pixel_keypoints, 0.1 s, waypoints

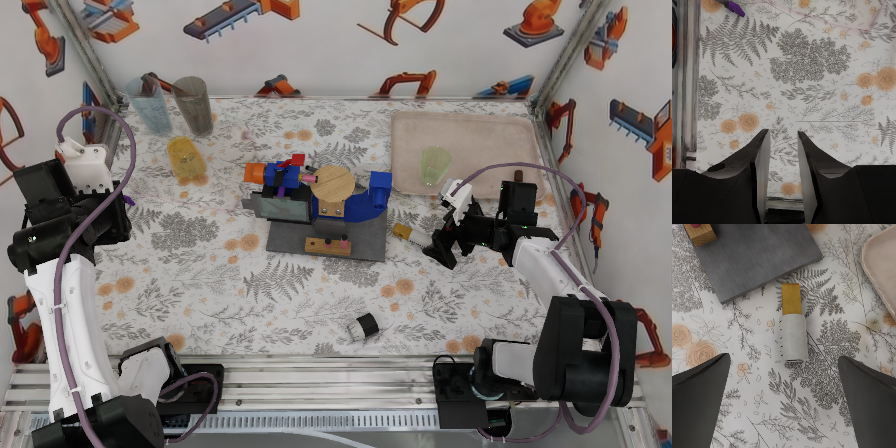R 214 20 973, -70 -15 70, 54 -75 38, 88. L -385 -2 821, -8 -27 96, 99 -8 7, 22. Camera 954, 2 -49 -87

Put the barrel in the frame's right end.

R652534536588548530610485527 L256528499295496499274499500
